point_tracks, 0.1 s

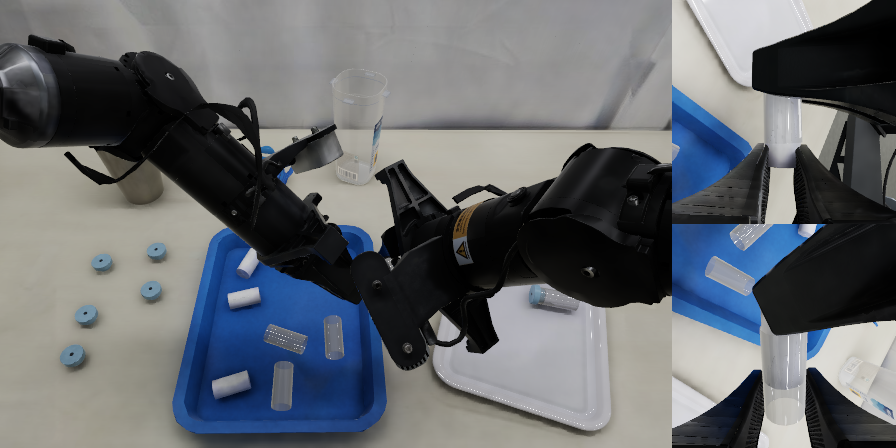R 57 40 432, -33 19 92, -46 -89 2, 22. L 10 54 411, 68 64 35, 42 4 -91, 14. Camera 506, 1 -68 -73
0: (474.1, 247.9, 0.321)
1: (406.5, 285.7, 0.431)
2: (386.3, 246.3, 0.432)
10: (247.6, 195.2, 0.370)
11: (355.9, 287.1, 0.396)
12: (339.3, 281.1, 0.427)

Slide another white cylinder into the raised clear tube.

0: (473.9, 247.7, 0.321)
1: (401.1, 275.2, 0.432)
2: (391.4, 256.4, 0.432)
10: (247.7, 195.2, 0.370)
11: (356.1, 287.1, 0.396)
12: (339.3, 281.1, 0.427)
